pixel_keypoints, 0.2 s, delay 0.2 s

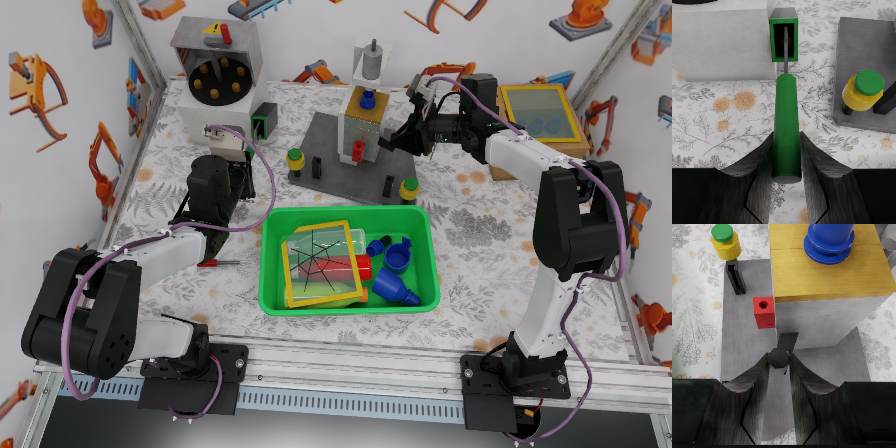R 129 -187 895, -87 -15 47, 38 -81 44, 17. L -197 -120 878, 10 -70 71, 99 11 -4, 20. Camera 850, 1 -47 -88

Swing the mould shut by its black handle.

R610376502554378506557368499 L394469509415417511404415510
